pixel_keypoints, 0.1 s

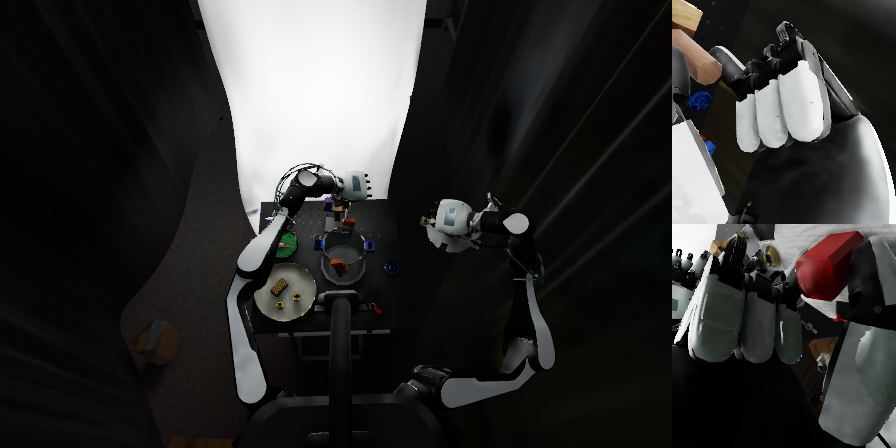R 341 16 1116, -1 55 84, 89 39 -25, 27, tips 40 97 68, 43 48 76, 23 76 1, 39 72 -12, 53 71 -25. L 35 -74 1238, 5 66 75, 96 -23 14, 17, tips 34 -94 74, 36 -54 81, 15 -76 10, 31 -76 -4, 44 -76 -15. Camera 1157, 1 -54 -84

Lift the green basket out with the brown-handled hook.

R626472500611506497618510503t500500500i500500500 L509424501520463502501469499t500495501i500504502m500500500
